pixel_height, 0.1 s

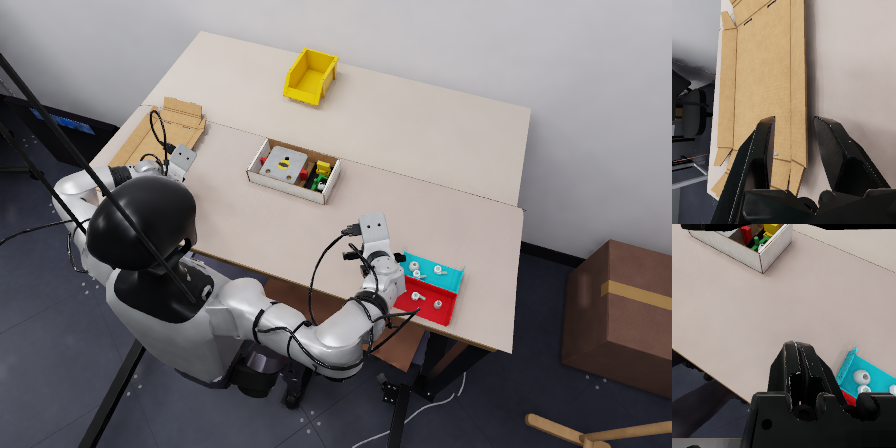R 63 800 413, -15 69 70, 98 0 20, 0. L -429 877 667, -30 64 71, 74 62 -25, 31. Camera 937, 0 86 50, 100 0 0

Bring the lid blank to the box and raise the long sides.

R367246137500500500500 L171173054499500500501
